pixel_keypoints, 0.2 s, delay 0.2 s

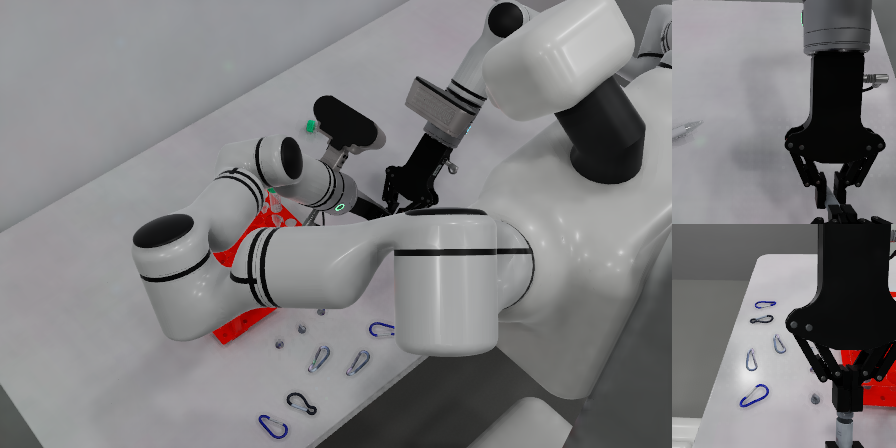R 84 -10 1294, -48 82 32, -69 -58 43, 12. L 63 -17 1252, 43 16 89, 71 55 -44, 3. Camera 1118, 0 -60 -80

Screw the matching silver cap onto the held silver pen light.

R595389496559496496548485492 L508462502543495504543477499
